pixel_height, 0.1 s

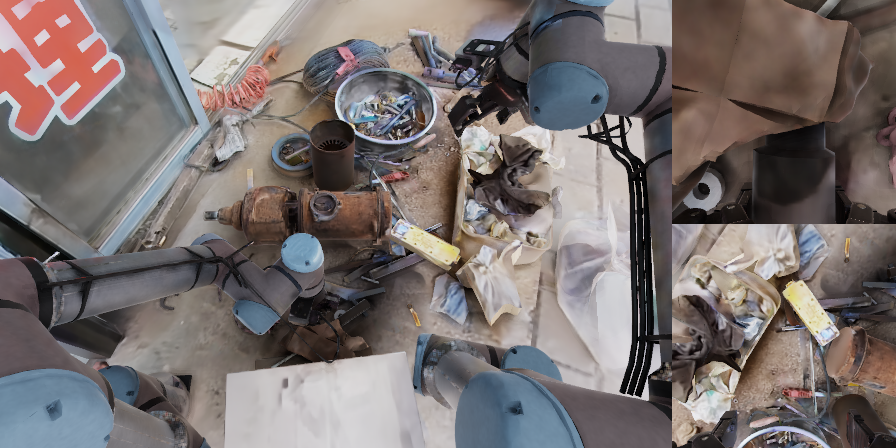R 266 506 526, -5 97 25, -95 3 -30, 87. L -75 905 299, -1 100 -1, -98 -1 21, 62. Camera 924, -1 85 52, 100 2 0

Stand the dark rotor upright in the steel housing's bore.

R478126418 L312307023500500499460
